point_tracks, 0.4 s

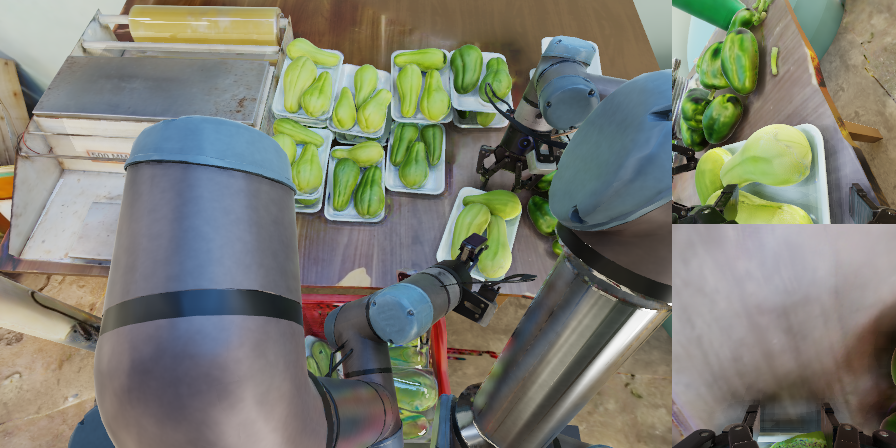R 363 -74 841, -13 73 68, 90 37 -23, 53. L 273 81 739, 62 -15 77, -27 88 38, 87. Camera 752, -5 -44 -89
0: (520.3, 145.7, 0.760)
1: (480.0, 186.1, 0.850)
2: (512.1, 197.2, 0.833)
10: (450.0, 280.8, 0.646)
11: (462.5, 286.9, 0.759)
12: (484.5, 241.5, 0.718)

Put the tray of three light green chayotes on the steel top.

0: (517.9, 151.3, 0.756)
1: (477.8, 191.3, 0.846)
2: (509.8, 202.6, 0.829)
10: (450.3, 280.6, 0.647)
11: (462.6, 286.7, 0.760)
12: (484.7, 241.4, 0.719)
